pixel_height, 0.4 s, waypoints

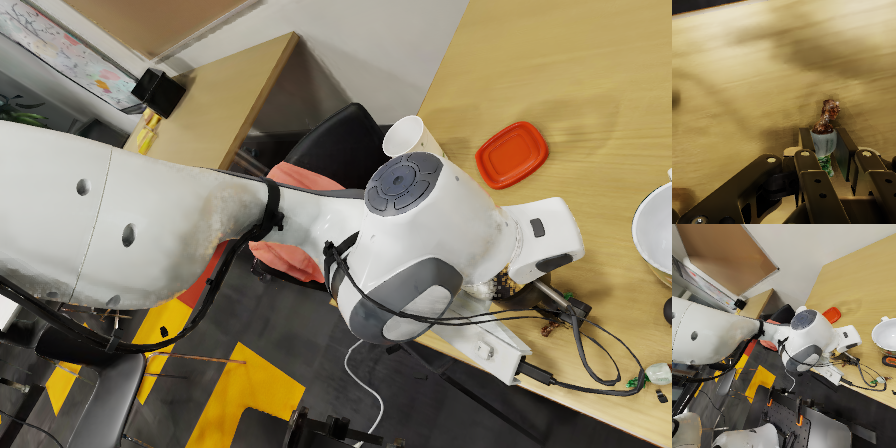R -148 590 258, 0 100 0, -70 0 72, 21. Camera 604, -53 60 60, 74 67 0

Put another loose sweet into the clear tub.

R543309043500500500479
